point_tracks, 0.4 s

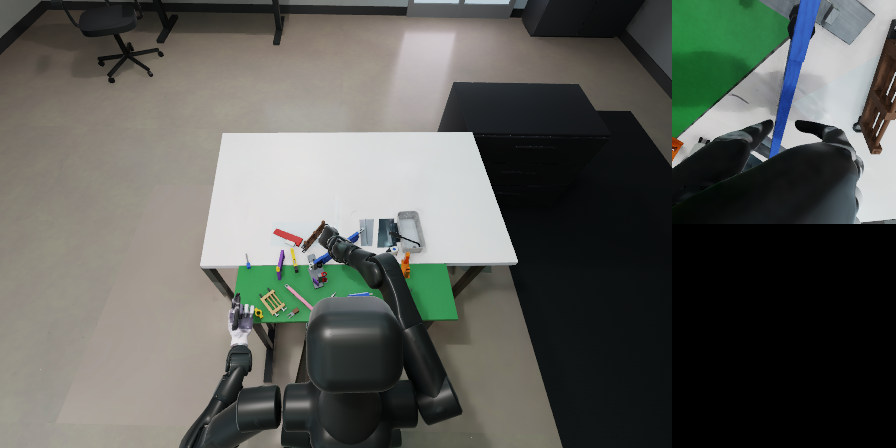R -12 90 1336, 29 31 91, -75 -51 41, 21, tips 2 92 166, 2 133 185, -10 96 122, -27 101 119, -48 106 117. L -330 241 1134, 11 -98 -18, -33 -21 92, 20, tips -4 104 163, -3 145 171, 7 110 114, 24 113 115, 42 111 114. Camera 1249, 1 -56 -83
0: (323.2, 238.6, 1.227)
1: (336.8, 249.4, 1.327)
2: (329.2, 243.9, 1.344)
3: (0.002, 0.092, 0.166)
4: (0.002, 0.133, 0.185)
5: (-0.010, 0.096, 0.122)
6: (-0.027, 0.101, 0.119)
7: (-0.048, 0.106, 0.117)
10: (236.5, 328.0, 1.156)
11: (238.1, 293.0, 1.153)
12: (238.8, 297.7, 1.116)
13: (-0.004, 0.104, 0.163)
14: (-0.003, 0.145, 0.171)
15: (0.007, 0.110, 0.114)
16: (0.024, 0.113, 0.115)
17: (0.042, 0.111, 0.114)

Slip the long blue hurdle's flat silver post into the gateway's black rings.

0: (325.4, 236.7, 1.229)
1: (338.0, 249.6, 1.328)
2: (329.5, 243.2, 1.347)
3: (0.002, 0.093, 0.166)
4: (0.002, 0.132, 0.184)
10: (236.5, 328.0, 1.156)
11: (238.1, 292.7, 1.155)
12: (238.9, 298.0, 1.114)
